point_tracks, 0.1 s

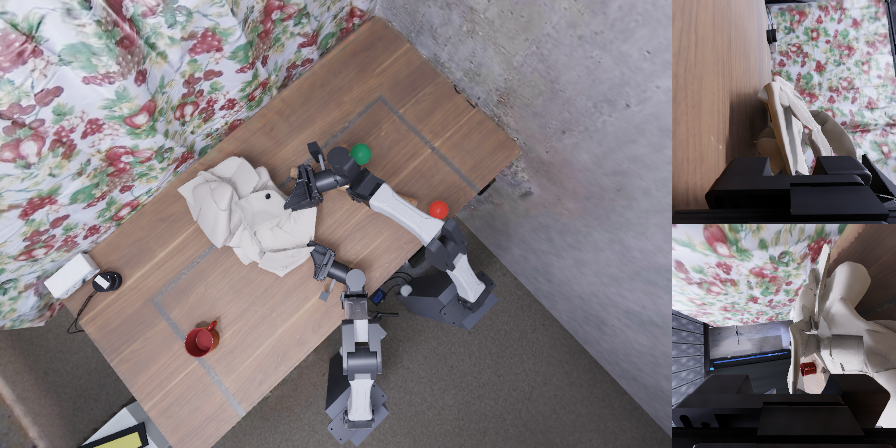R -124 -43 1007, -95 28 13, 19 17 97, 31. L -81 59 1157, -91 -41 6, 2 -19 -98, 15. Camera 1230, 0 -18 -98
0: (332.2, 195.1, 0.991)
1: (287.1, 206.0, 0.982)
2: (292.9, 210.0, 1.032)
10: (345.2, 259.2, 1.150)
11: (309.8, 242.3, 1.140)
12: (310.3, 243.8, 1.175)

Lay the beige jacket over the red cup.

0: (325.1, 197.7, 1.000)
1: (280.3, 207.5, 0.998)
2: (287.4, 211.4, 1.048)
10: (347.5, 258.9, 1.152)
11: (312.5, 241.8, 1.150)
12: (312.8, 242.8, 1.170)
